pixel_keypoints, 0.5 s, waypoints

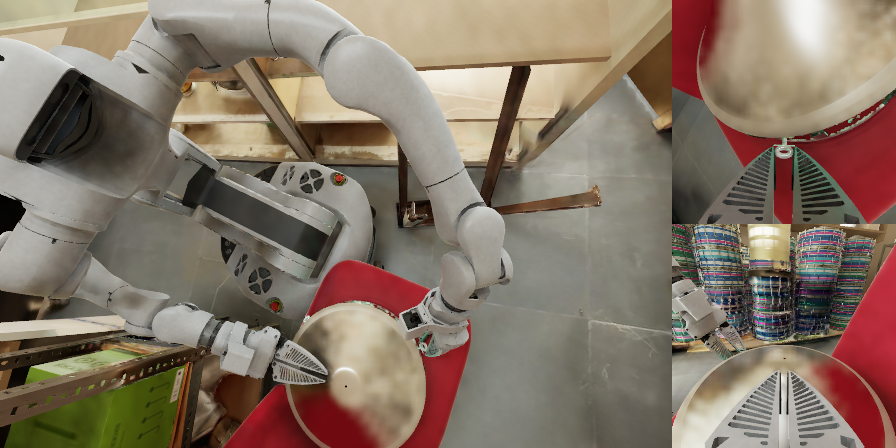R -34 333 613, 93 36 4, -36 92 -14, 8. L 222 296 675, 3 68 74, -26 -71 66, 22. Camera 1253, -22 -22 -95

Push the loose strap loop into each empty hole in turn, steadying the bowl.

R435693515487709522481732521 L600654500585673495591693505
